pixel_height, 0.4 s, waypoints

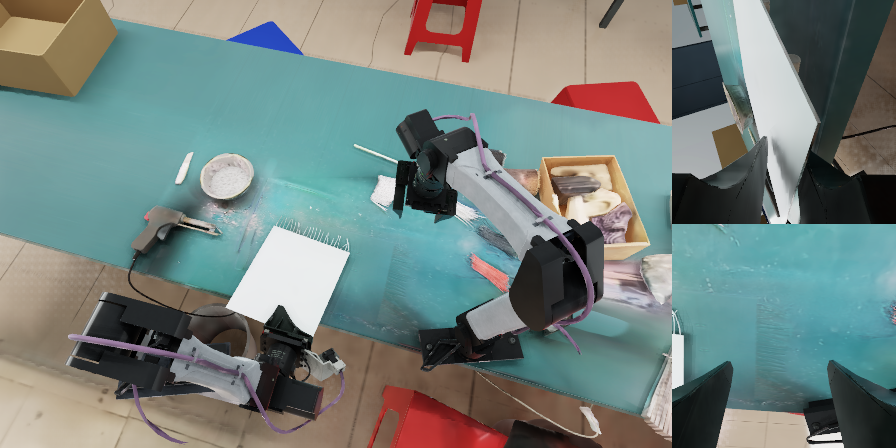R 168 756 412, 4 97 25, 99 0 -16, 71. L -123 859 224, 25 44 86, -12 90 -42, 20. Camera 902, -1 89 46, 100 1 0

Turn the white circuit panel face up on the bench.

R473213192508484500501 L282292138494502501480
